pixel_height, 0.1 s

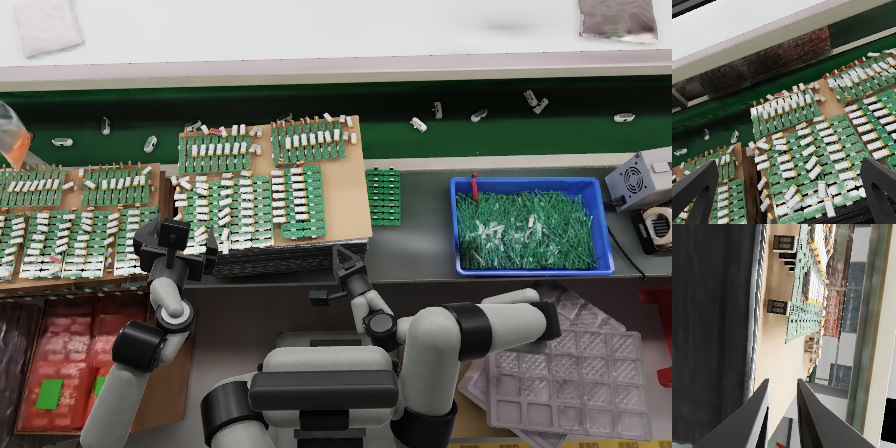R -10 1045 279, -42 29 86, -12 -96 27, 17. L -283 781 257, 2 39 92, 95 28 -14, 89. Camera 1337, -1 95 31, 100 1 0

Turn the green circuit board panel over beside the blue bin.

R333250294506498504501
